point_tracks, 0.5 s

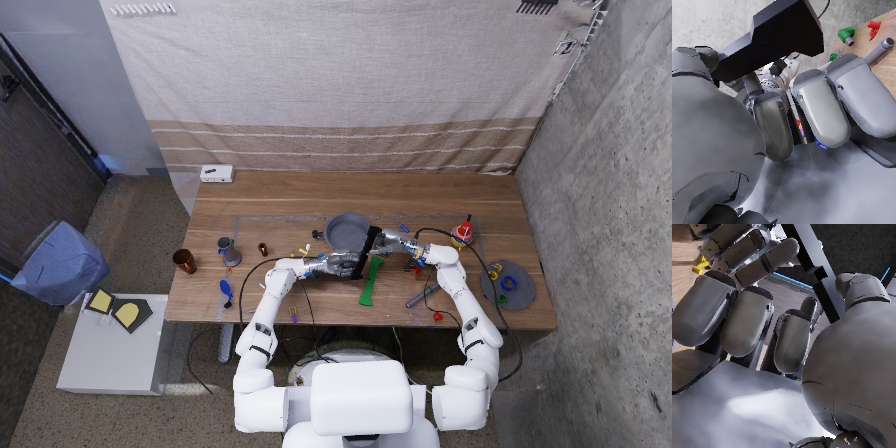R 112 86 1327, -83 39 -40, 56 44 -70, 26, tips -48 -148 230, -47 -179 231, -22 -142 136, 2 -144 130, 17 -149 127. L 87 125 1336, 63 15 -76, 75 13 65, 23, tips -70 154 213, -71 189 216, -40 150 120, -16 154 117, 1 158 112. Camera 1402, -2 -54 -84
0: (395.1, 234.8, 1.376)
1: (364.5, 245.6, 1.343)
2: (372.6, 252.1, 1.311)
3: (-0.048, -0.148, 0.230)
4: (-0.047, -0.179, 0.231)
5: (-0.022, -0.142, 0.136)
6: (0.002, -0.144, 0.130)
7: (0.017, -0.149, 0.127)
10: (339.1, 252.9, 1.427)
11: (365.4, 260.4, 1.350)
12: (356.5, 259.6, 1.322)
13: (-0.070, 0.154, 0.213)
14: (-0.071, 0.189, 0.216)
15: (-0.040, 0.150, 0.120)
16: (-0.016, 0.154, 0.117)
17: (0.001, 0.158, 0.112)

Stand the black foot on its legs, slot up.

0: (394.4, 235.2, 1.375)
1: (366.2, 247.9, 1.333)
2: (369.8, 250.7, 1.319)
3: (-0.043, -0.156, 0.227)
4: (-0.043, -0.169, 0.227)
10: (339.1, 253.0, 1.428)
11: (367.8, 260.7, 1.358)
12: (354.0, 259.4, 1.314)
13: (-0.071, 0.153, 0.213)
